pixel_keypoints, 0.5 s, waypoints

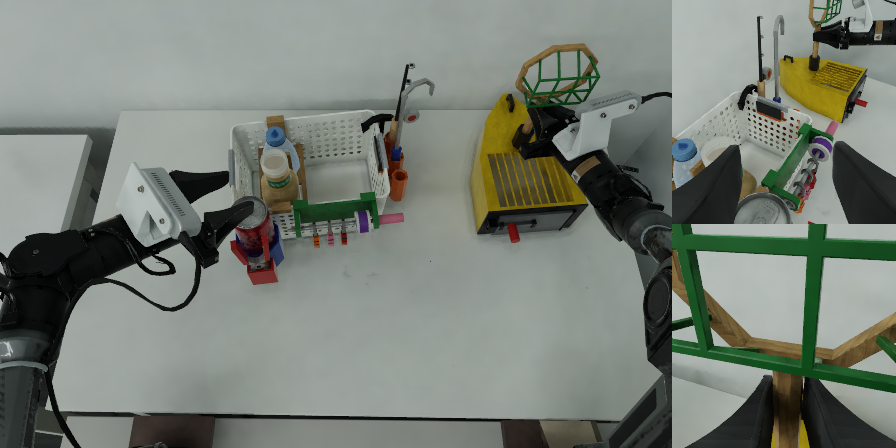R 330 -185 829, -32 -77 55, 95 -30 12, 14. L -130 -36 635, 77 -40 50, 61 71 -37, 49. Camera 854, -3 -44 -90

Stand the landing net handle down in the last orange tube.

R752390468702315472712309470 L304515500410483501383431499
